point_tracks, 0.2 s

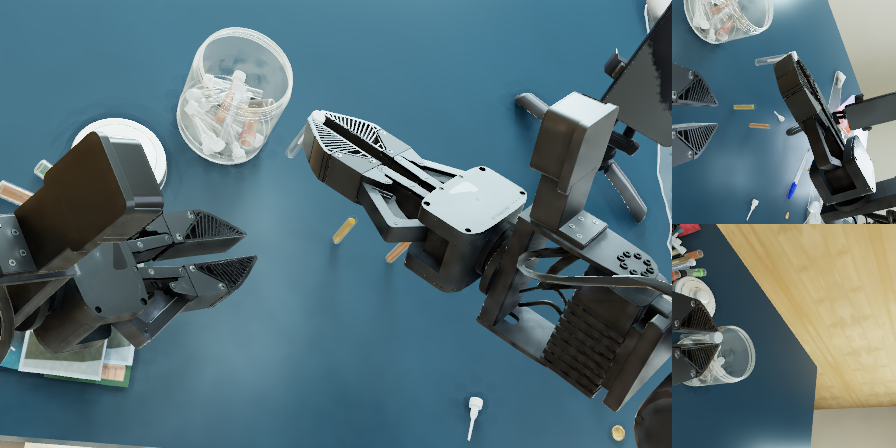R -9 -67 686, -74 -52 43, 65 -38 66, 9. L -79 23 659, 59 -6 80, 42 87 -25, 16. Camera 703, 33 -40 -86
0: (449.0, 216.5, 0.634)
1: (311.8, 142.4, 0.676)
2: (336.8, 130.5, 0.695)
10: (97.1, 272.0, 0.562)
11: (238.3, 276.5, 0.654)
12: (219.2, 233.7, 0.663)

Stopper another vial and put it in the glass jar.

0: (438.9, 127.0, 0.617)
1: (297.5, 81.2, 0.671)
2: (314.6, 72.5, 0.684)
10: (96.6, 271.7, 0.562)
11: (237.9, 276.2, 0.654)
12: (219.1, 233.7, 0.663)
